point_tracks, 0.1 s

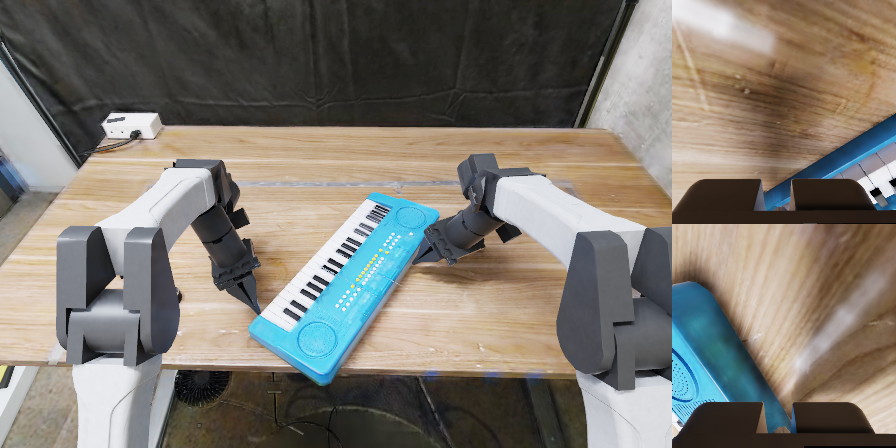R 157 71 740, -28 45 85, 41 85 -32, 0. L -140 147 670, 31 79 53, 91 -41 8, 0. Camera 621, -1 -69 -72
0: (450.6, 233.9, 0.638)
1: (415.0, 256.2, 0.743)
2: (420.0, 265.3, 0.737)
10: (224.1, 256.8, 0.606)
11: (261.4, 305.4, 0.670)
12: (250.9, 310.3, 0.669)

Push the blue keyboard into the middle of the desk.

0: (453.3, 231.0, 0.654)
1: (416.7, 252.0, 0.759)
2: (421.5, 261.0, 0.753)
10: (227.5, 255.7, 0.632)
11: (266.2, 302.8, 0.692)
12: (256.2, 308.0, 0.691)
